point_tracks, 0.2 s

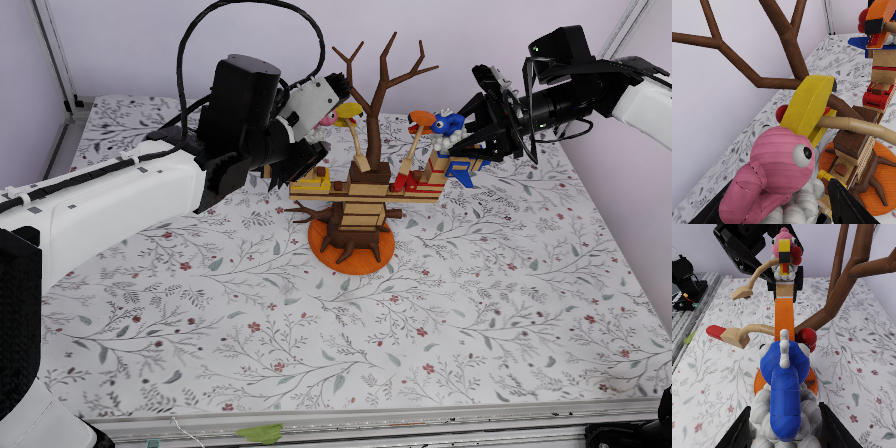R 179 -131 718, -94 28 20, -10 -78 62, 48. L -37 -136 674, 46 -29 84, 59 81 -4, 63. Camera 699, 15 -62 -77
0: (532.4, 113.4, 0.694)
1: (458.4, 154.2, 0.697)
2: (447.1, 124.9, 0.739)
10: (260.9, 141.7, 0.573)
11: (327.2, 153.0, 0.672)
12: (293.5, 106.7, 0.676)

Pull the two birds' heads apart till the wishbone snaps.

0: (531.7, 113.3, 0.693)
1: (459.4, 158.4, 0.691)
2: (445.0, 121.5, 0.743)
10: (261.0, 141.6, 0.574)
11: (330.7, 156.9, 0.672)
12: (290.3, 101.4, 0.676)
